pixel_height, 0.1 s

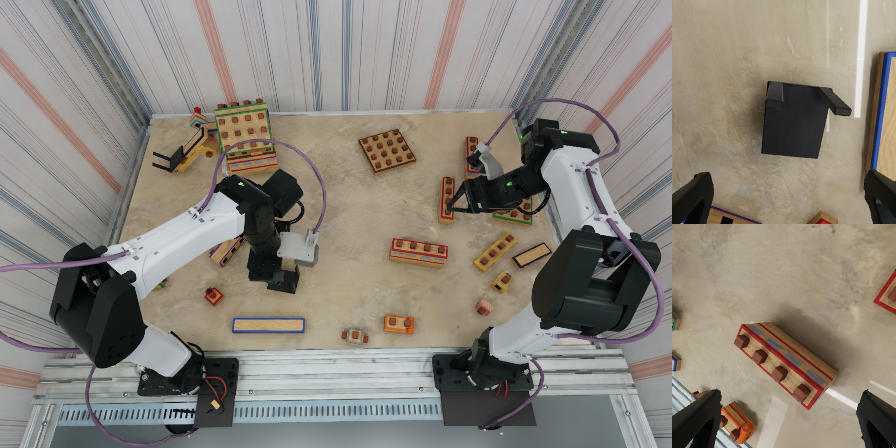R 262 674 422, -55 82 13, 81 50 30, 69. L -131 734 319, 9 100 -2, -5 -2 -100, 79. Camera 845, -1 87 49, 100 1 0

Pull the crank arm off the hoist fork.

R468199206506513519501 L280270097504515510501
